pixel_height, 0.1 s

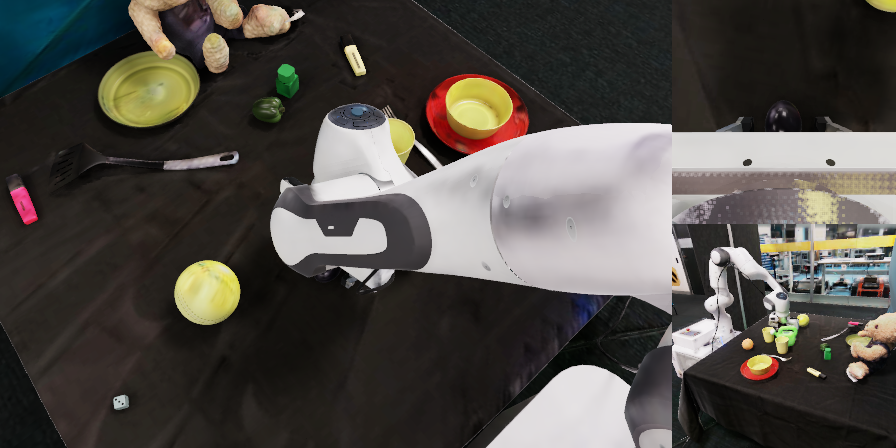R -6 734 306, -13 95 -28, -78 8 62, 66. Camera 761, 1 89 46, 100 -1 0

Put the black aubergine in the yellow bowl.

R328265027500500500491
